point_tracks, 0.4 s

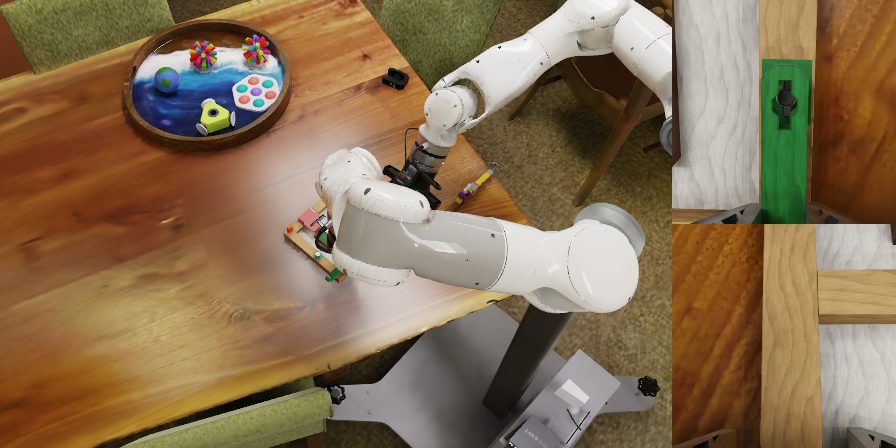R 133 -9 1386, -34 76 56, -73 -58 35, 38. L 20 80 1301, 0 51 86, 73 58 -35, 13. Camera 1204, 0 -51 -86
0: (416.6, 177.3, 1.319)
1: (404.7, 227.4, 1.376)
2: (385.0, 212.5, 1.396)
10: (346.0, 233.4, 1.198)
11: (351.3, 266.4, 1.295)
12: (339.6, 256.8, 1.307)

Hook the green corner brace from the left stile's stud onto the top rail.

0: (416.6, 177.3, 1.319)
1: (398.2, 222.5, 1.382)
2: (391.4, 217.3, 1.389)
10: (346.1, 233.8, 1.199)
11: (349.0, 264.8, 1.299)
12: (342.0, 259.0, 1.306)
